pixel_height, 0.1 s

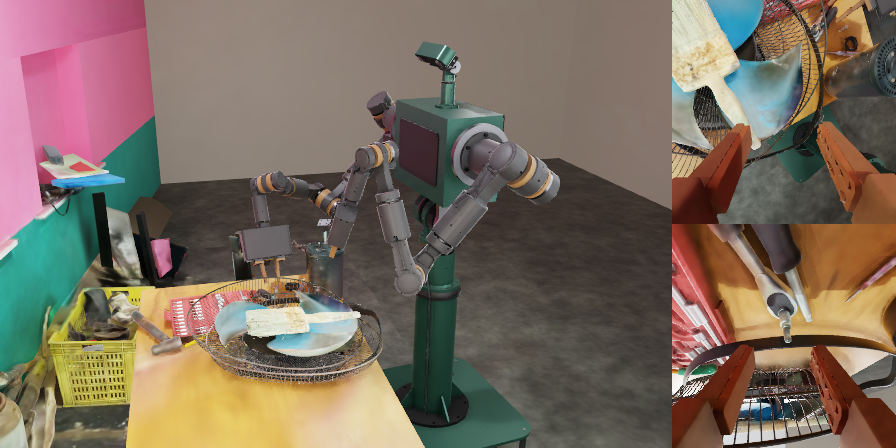R -188 828 1806, 17 87 -46, 94 0 35, 30. L -4 640 1579, -25 92 32, 20 -27 94, 36. Camera 911, 0 34 94, 100 0 0

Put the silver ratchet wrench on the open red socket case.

R272278083500500500499 L336251270497505510499
